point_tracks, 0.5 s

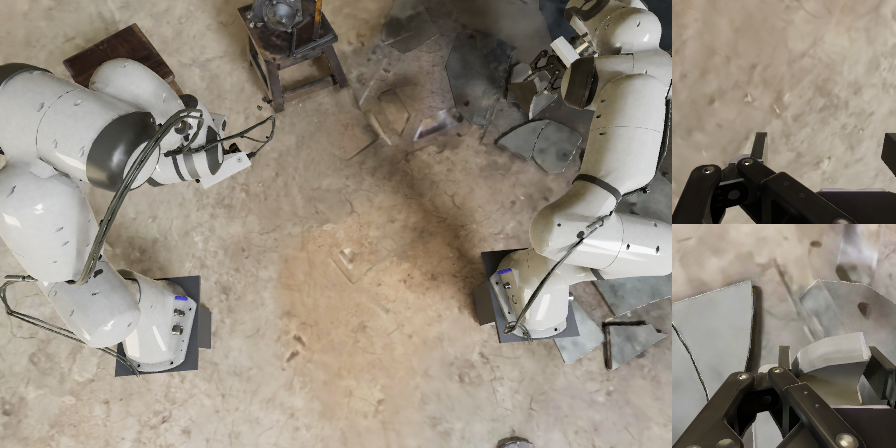R 654 -457 1356, -46 40 79, -57 -82 9, 60. L -329 -145 1200, 1 33 94, -86 49 -17, 89. Camera 1324, -1 -32 -95
0: (564.9, 60.8, 1.261)
1: (539.8, 96.3, 1.353)
2: (525.0, 77.4, 1.360)
10: (212.2, 154.9, 1.086)
11: (207.4, 183.6, 1.191)
12: (240.6, 166.2, 1.209)

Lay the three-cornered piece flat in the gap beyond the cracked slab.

0: (545.3, 69.7, 1.256)
1: (524.1, 99.5, 1.361)
2: (515.2, 90.3, 1.366)
10: (212.2, 154.9, 1.086)
11: (207.4, 183.5, 1.191)
12: (240.6, 166.1, 1.209)
